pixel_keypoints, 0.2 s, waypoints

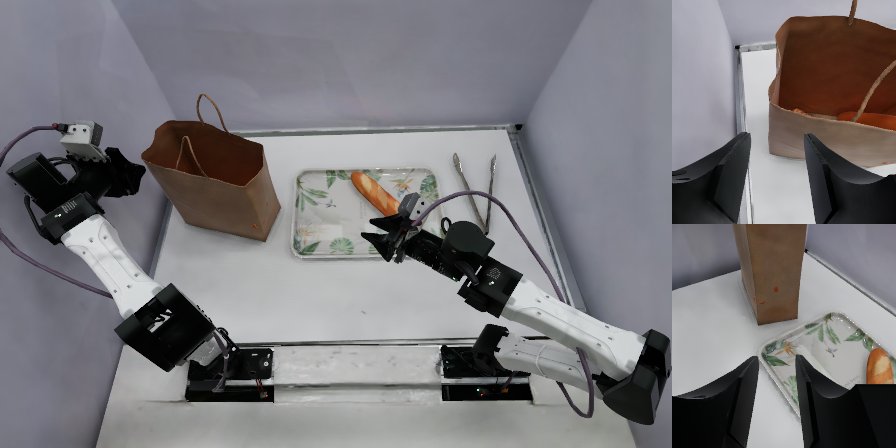R 70 9 758, -84 -45 32, 54 -77 35, 31. L -444 -122 799, 13 -69 71, 99 9 -10, 45. Camera 969, -2 -50 -87

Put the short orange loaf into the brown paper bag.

R588548501529519501540494499 L261473491310419491279415491
